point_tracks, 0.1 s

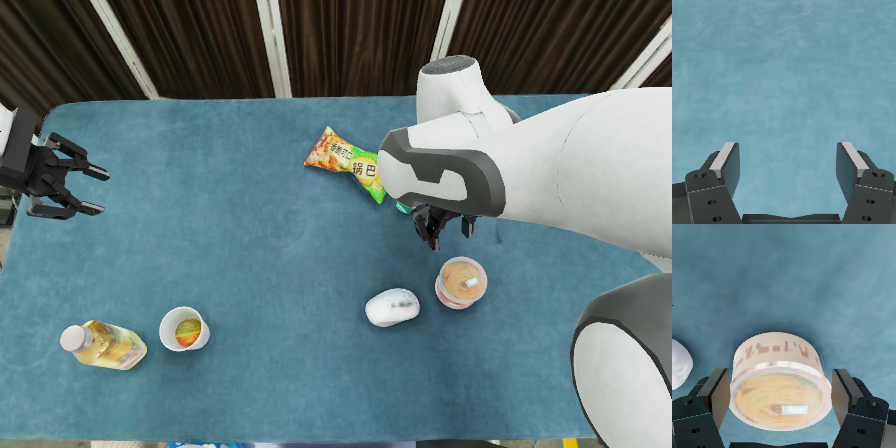R 207 22 811, 19 70 69, 92 -37 13, 56. L -401 -55 752, 58 28 76, 3 93 -37, 54. Camera 864, -2 -36 -93
0: (449.8, 185.8, 0.729)
1: (431.9, 244.4, 0.806)
2: (469.2, 228.5, 0.816)
10: (15.4, 163.9, 0.660)
11: (92.5, 211.6, 0.738)
12: (99.8, 171.8, 0.765)

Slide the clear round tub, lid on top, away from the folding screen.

0: (444.5, 198.8, 0.760)
1: (428.1, 254.0, 0.838)
2: (463.8, 238.3, 0.848)
10: (15.4, 163.9, 0.660)
11: (92.6, 211.6, 0.738)
12: (99.9, 171.9, 0.765)
